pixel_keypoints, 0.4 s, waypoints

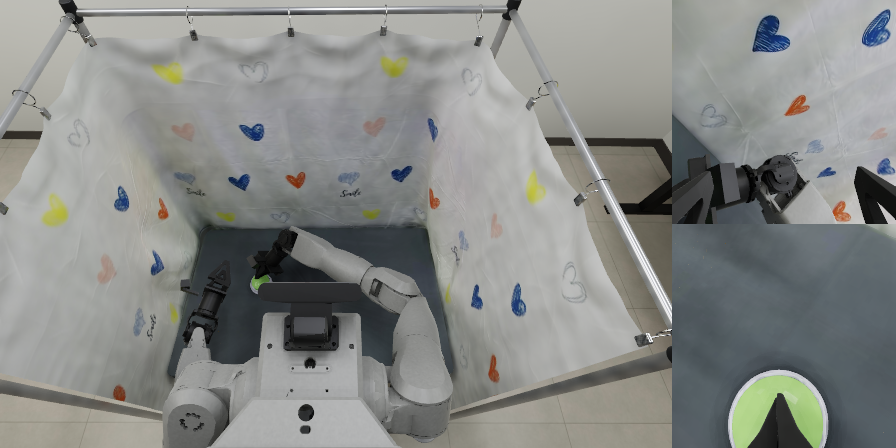R -293 199 1403, -63 69 35, -55 -72 43, 0. L -352 142 1180, 21 -83 52, 37 -42 -83, 89. Camera 1385, 2 -52 -86

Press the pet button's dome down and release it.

R444549513426583512423577512 L375620501392557496387575504
